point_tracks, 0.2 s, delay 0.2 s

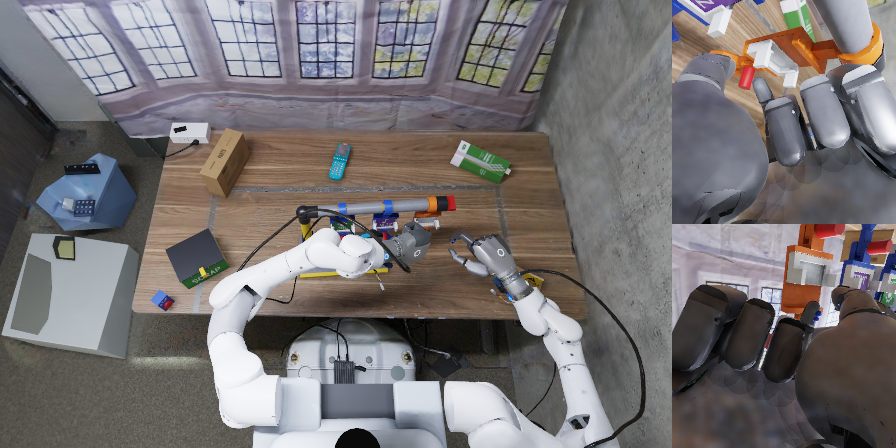R 321 59 1212, -69 -17 70, -9 98 15, 16, tips -49 -147 236, -46 -170 235, -21 -141 139, -5 -146 136, 10 -155 126. L 197 34 1219, 2 -45 89, 100 -6 -5, 23, tips -45 147 226, -45 178 225, -19 148 133, 3 148 132, 18 157 122. Camera 1387, -2 -43 -90
0: (492.1, 254.9, 1.128)
1: (452.3, 239.0, 1.210)
2: (450.6, 251.6, 1.215)
3: (-0.049, -0.147, 0.236)
4: (-0.046, -0.170, 0.235)
5: (-0.021, -0.141, 0.139)
6: (-0.005, -0.146, 0.136)
7: (0.010, -0.155, 0.126)
10: (412.4, 258.4, 1.111)
11: (414.2, 235.7, 1.217)
12: (398.9, 236.6, 1.220)
13: (-0.045, 0.147, 0.226)
14: (-0.045, 0.178, 0.225)
15: (-0.019, 0.148, 0.133)
16: (0.003, 0.148, 0.132)
17: (0.018, 0.157, 0.122)

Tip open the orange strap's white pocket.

0: (507.3, 257.9, 1.153)
1: (469.5, 242.7, 1.244)
2: (467.1, 255.7, 1.246)
3: (-0.049, -0.148, 0.236)
4: (-0.046, -0.169, 0.234)
10: (427.6, 260.5, 1.125)
11: (427.5, 235.4, 1.228)
12: (411.4, 236.7, 1.230)
